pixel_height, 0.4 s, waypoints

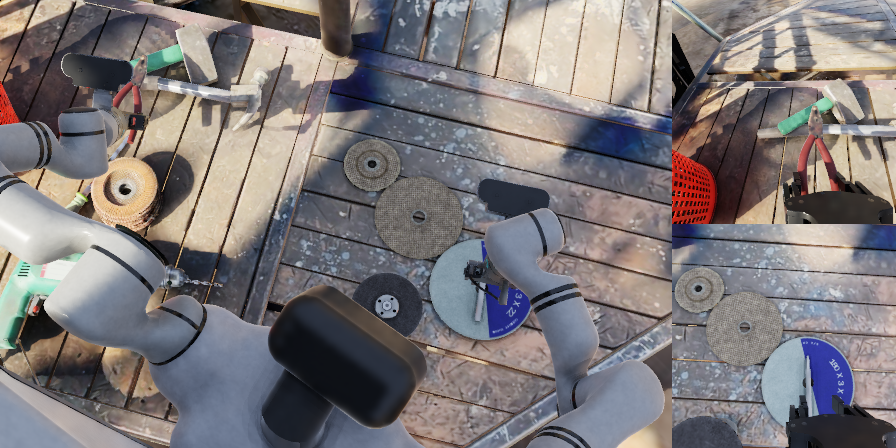R 242 1265 388, 3 99 13, 98 0 -20, 39. L -357 1241 669, -9 83 55, 98 16 -8, 50. Camera 1360, 0 93 36, 100 0 0

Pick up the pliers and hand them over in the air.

R489281094500500500501 L157117128494527504459
